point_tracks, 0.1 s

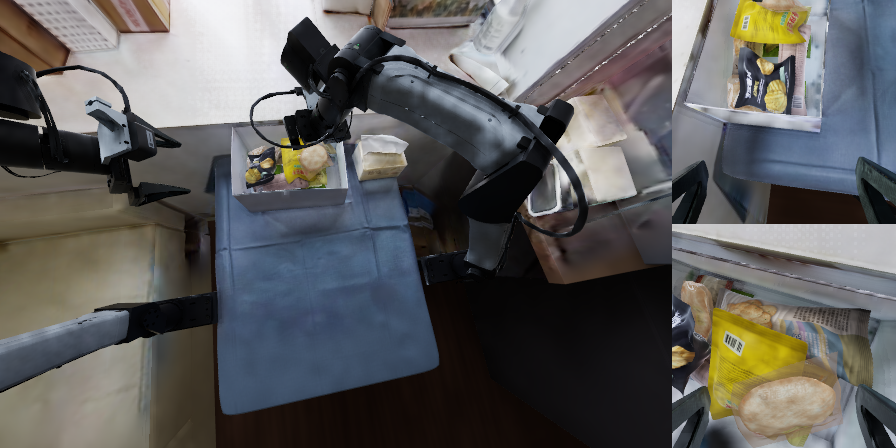R -61 -210 474, -39 1 92, 87 -32 37, 97. L -315 -113 371, 56 -8 82, 26 96 -8, 97. Camera 569, 6 -21 -98
0: (328.3, 115.2, 0.364)
1: (289.4, 144.8, 0.453)
2: (332.0, 137.5, 0.496)
10: (71.9, 152.4, 0.272)
11: (182.1, 194.8, 0.366)
12: (170.9, 139.0, 0.375)

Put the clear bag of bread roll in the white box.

0: (328.2, 120.3, 0.379)
1: (291.2, 149.2, 0.469)
2: (332.9, 141.5, 0.511)
10: (71.9, 152.4, 0.272)
11: (182.2, 195.0, 0.366)
12: (170.9, 138.7, 0.375)
